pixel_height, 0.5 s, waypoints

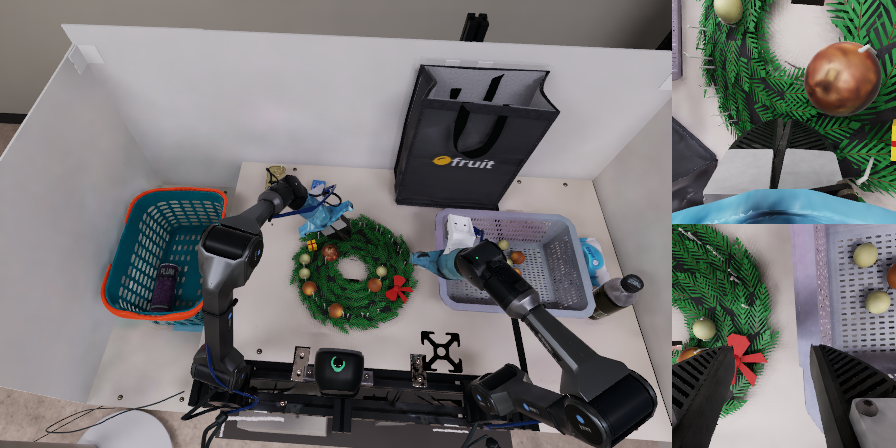R 234 822 374, -7 91 40, 98 13 -12, 51. L 31 941 520, 59 80 -4, -80 58 -15, 0. Camera 974, 1 86 51, 100 -1 0

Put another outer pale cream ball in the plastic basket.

R341277136514479501501 L342242006497501505500
